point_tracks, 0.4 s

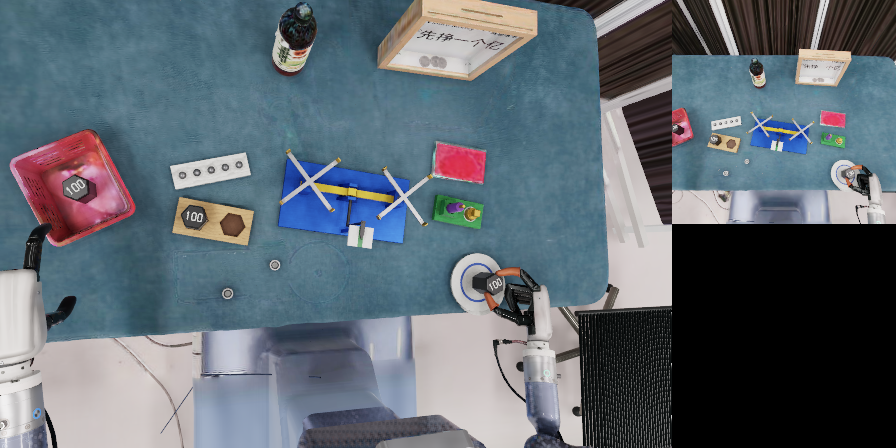R 316 123 926, -84 -53 9, 53 -82 18, 39, tips -14 93 126, -27 132 140, -29 76 89, -43 78 74, -58 79 61. L -374 58 620, 17 -44 88, 0 -89 -45, 104, tips 11 65 141, 23 160 143, 23 80 76, 40 82 68, 57 81 60. Camera 894, 25 -5 -97
0: (545.9, 317.7, 0.916)
1: (486.2, 297.7, 0.921)
2: (500.1, 272.7, 0.932)
3: (-0.014, 0.093, 0.126)
4: (-0.027, 0.132, 0.140)
5: (-0.029, 0.076, 0.089)
6: (-0.043, 0.078, 0.074)
7: (-0.058, 0.079, 0.061)
10: (-17.8, 323.5, 0.515)
11: (44.6, 226.1, 0.592)
12: (70.0, 304.7, 0.648)
13: (0.011, 0.065, 0.141)
14: (0.023, 0.160, 0.143)
15: (0.023, 0.080, 0.076)
16: (0.040, 0.082, 0.068)
17: (0.057, 0.081, 0.060)

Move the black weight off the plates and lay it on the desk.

0: (548.2, 318.2, 0.908)
1: (492.1, 289.9, 0.920)
2: (496.8, 281.4, 0.923)
3: (-0.014, 0.092, 0.127)
4: (-0.026, 0.132, 0.140)
